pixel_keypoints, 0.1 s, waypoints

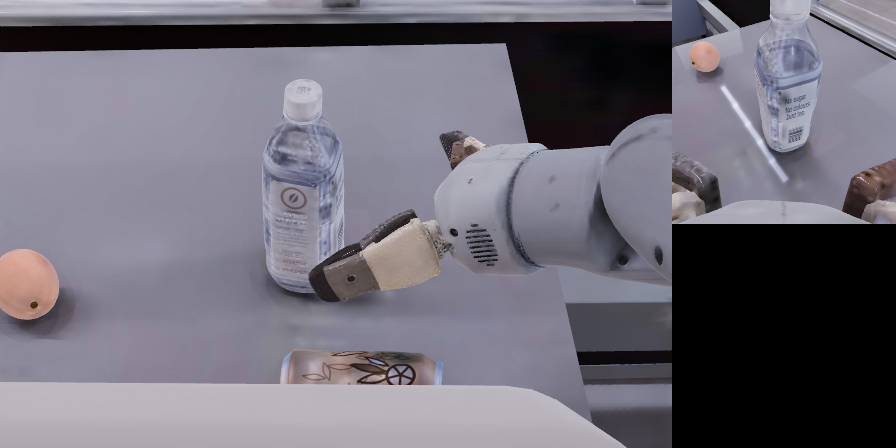R 28 -11 869, -73 -1 69, 56 -59 58, 163. Camera 715, 0 -71 -70

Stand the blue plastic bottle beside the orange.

R648472508457579507583378507
